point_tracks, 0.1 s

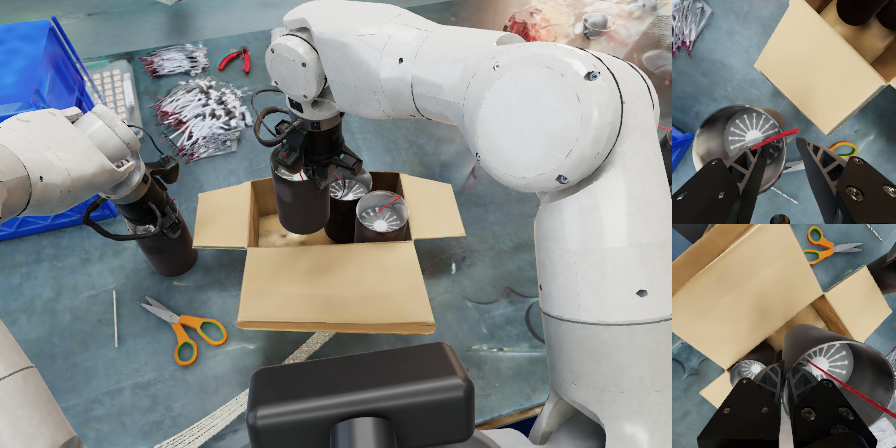R -23 -68 761, 0 57 82, -82 -47 32, 2. L -310 10 854, 11 46 88, 76 53 -37, 32. Camera 849, 0 -58 -82
0: (320.0, 128.4, 0.663)
1: (327.3, 185.5, 0.758)
2: (316.3, 179.5, 0.765)
10: (135.6, 196.2, 0.748)
11: (176.5, 237.2, 0.844)
12: (159.0, 222.2, 0.863)

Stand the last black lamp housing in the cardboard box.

0: (320.9, 137.8, 0.676)
1: (327.9, 192.7, 0.771)
2: (318.2, 187.4, 0.777)
10: (137.9, 199.1, 0.753)
11: (178.6, 239.7, 0.849)
12: (161.0, 224.6, 0.869)
